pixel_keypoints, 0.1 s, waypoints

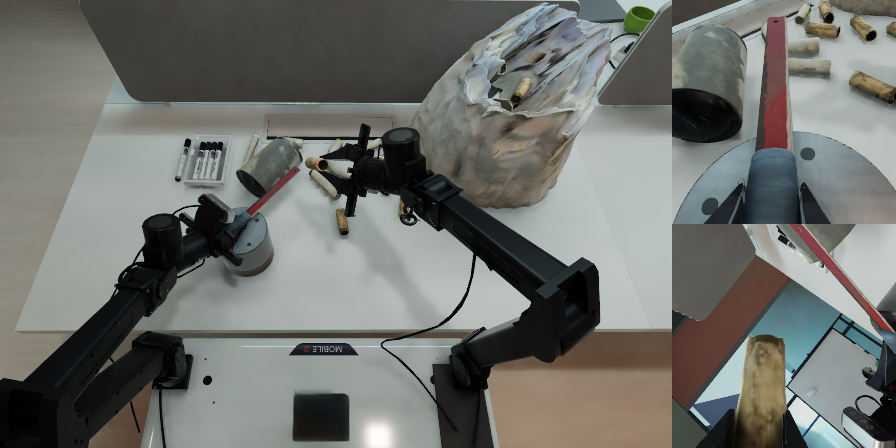R -23 -115 786, -81 -23 54, -18 97 14, 23. L -212 -1 862, 55 -41 73, 78 56 -28, 26. Camera 879, 1 -51 -86

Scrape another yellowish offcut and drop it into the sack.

R564411448514378465514393469 L358543504407512509401504501
